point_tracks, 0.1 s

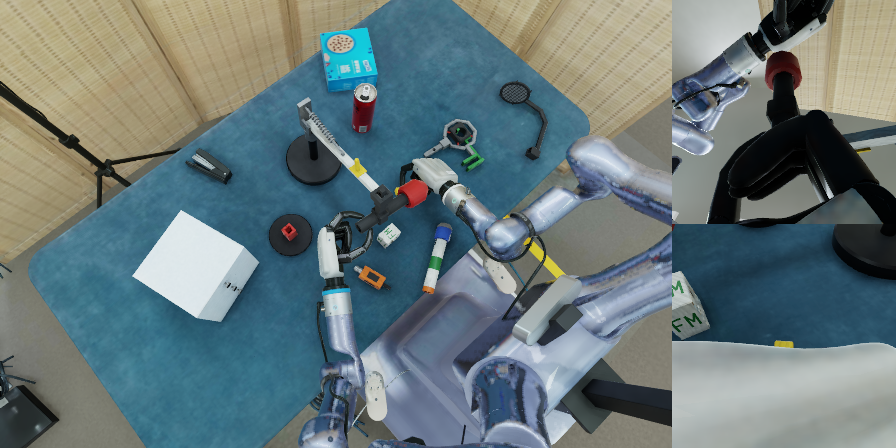R 171 -86 958, -76 35 54, -23 -93 29, 15, tips -21 96 108, -42 108 136, -31 76 72, -48 78 65, -63 79 55. L 64 0 793, 79 -59 -16, -57 -80 15, 27, tips 9 95 113, 31 117 139, 29 79 84, 44 75 72, 59 76 62. Camera 920, 0 -30 -96
0: (446.5, 169.7, 0.893)
1: (405.1, 196.2, 0.953)
2: (401.3, 183.9, 0.963)
3: (-0.021, 0.096, 0.108)
4: (-0.042, 0.108, 0.136)
5: (-0.031, 0.076, 0.072)
6: (-0.048, 0.078, 0.065)
7: (-0.063, 0.079, 0.055)
10: (321.7, 257.0, 0.812)
11: (359.8, 215.1, 0.797)
12: (372.9, 233.1, 0.790)
13: (0.009, 0.095, 0.113)
14: (0.031, 0.117, 0.139)
15: (0.029, 0.079, 0.084)
16: (0.044, 0.075, 0.072)
17: (0.059, 0.076, 0.062)

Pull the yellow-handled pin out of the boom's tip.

0: (444.5, 173.5, 0.909)
1: (402.8, 196.3, 0.971)
2: (400.8, 189.3, 0.977)
10: (321.0, 257.2, 0.814)
11: (362.6, 220.4, 0.796)
12: (368.2, 228.1, 0.793)
14: (0.031, 0.116, 0.139)
15: (0.028, 0.079, 0.084)
